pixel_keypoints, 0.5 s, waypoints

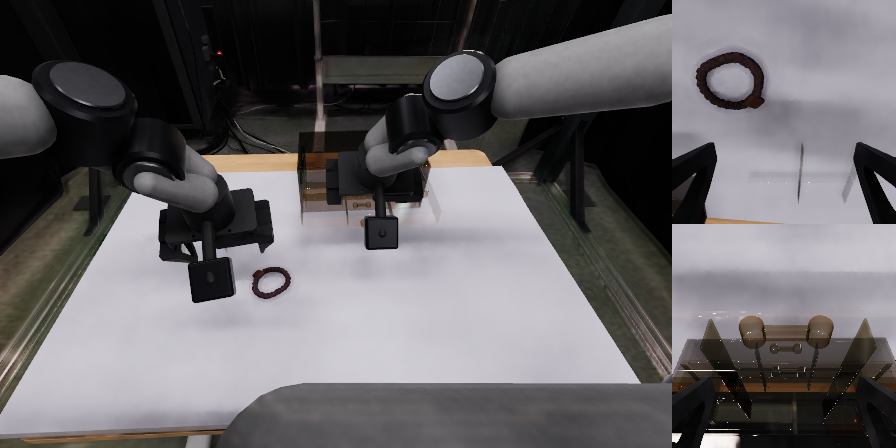R 53 -43 539, -1 32 95, -100 3 -2, 90. L -153 38 472, -4 56 83, -97 16 -16, 89. Base. Camera 475, 1 -69 -72

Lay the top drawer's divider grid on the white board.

R541415516566465513497469512 L369463500352550502433530501 B500500500
